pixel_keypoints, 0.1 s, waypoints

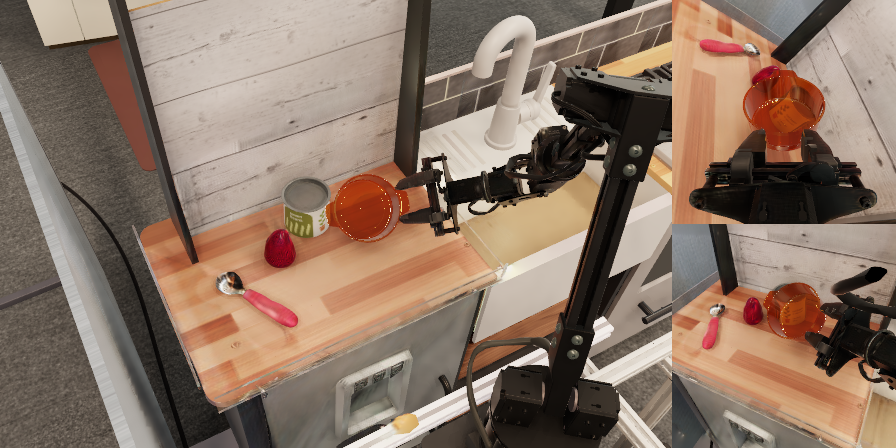R 91 -29 811, -90 16 41, -18 -98 -1, 30. Camera 682, 0 -65 -76

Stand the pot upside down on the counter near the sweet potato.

R666433512572494497563460466
